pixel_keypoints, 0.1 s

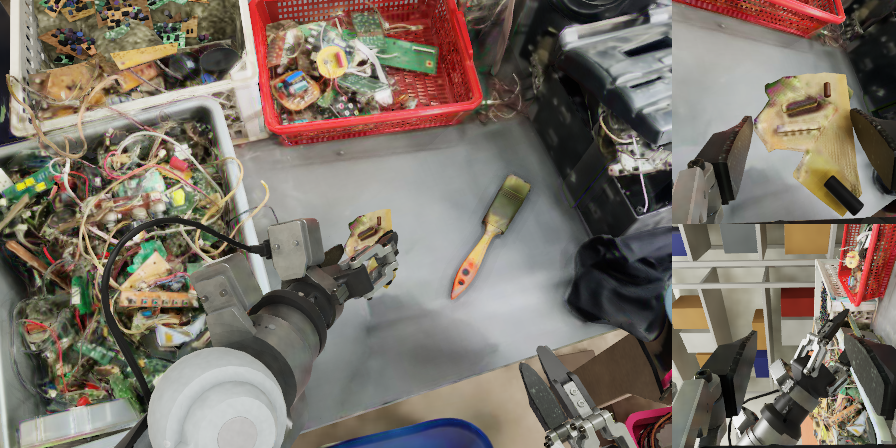R 170 120 580, -44 -82 37, 1 41 91, 58. L 32 22 729, 40 -36 84, 83 -25 -50, 61. Camera 825, 0 -40 -92

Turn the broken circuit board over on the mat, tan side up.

R787888495717692490691724498 L517608539570536559515549531
